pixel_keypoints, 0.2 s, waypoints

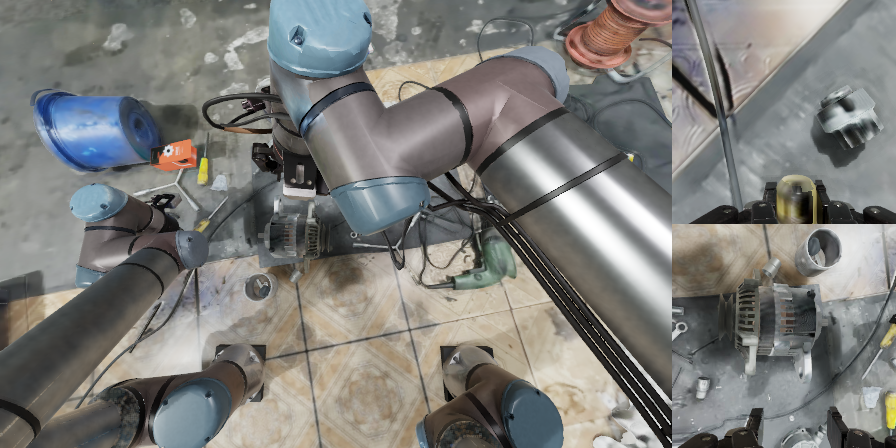R -85 -97 466, -24 15 96, -97 -6 -24, 51. L -458 46 732, -2 28 96, -82 -56 14, 30. Camera 739, -1 -23 -97

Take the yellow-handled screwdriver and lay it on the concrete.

R463386500473430498441425501 L327506489346512493362530489
